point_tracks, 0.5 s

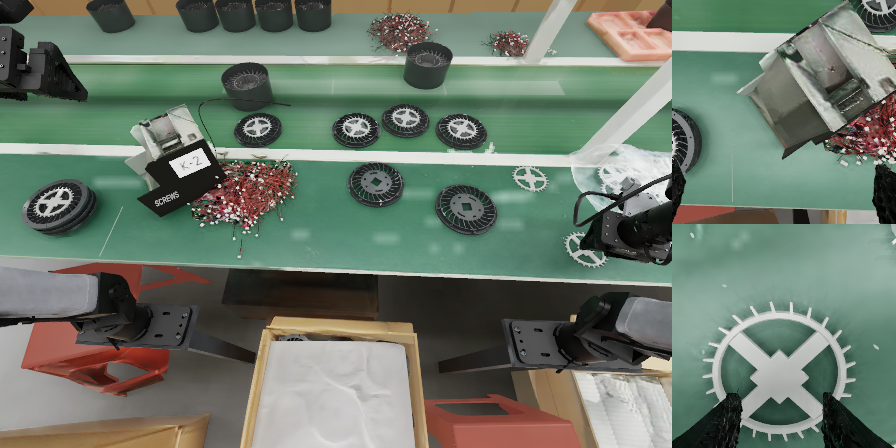R 525 47 566, 10 34 93, 93 30 -21, 42. L -424 -194 413, 3 4 100, 100 3 -3, 94. Camera 557, -3 -50 -86
0: (653.6, 227.8, 0.454)
1: (579.3, 242.6, 0.573)
2: (614.1, 252.3, 0.560)
10: (-72.9, 33.0, 0.294)
11: (85.6, 92.6, 0.412)
12: (10.3, 91.2, 0.415)

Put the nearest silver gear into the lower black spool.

0: (655.6, 224.9, 0.451)
1: (580.2, 237.6, 0.571)
2: (614.9, 246.6, 0.559)
10: (-73.0, 33.0, 0.293)
11: (85.5, 92.5, 0.412)
12: (10.3, 91.2, 0.415)
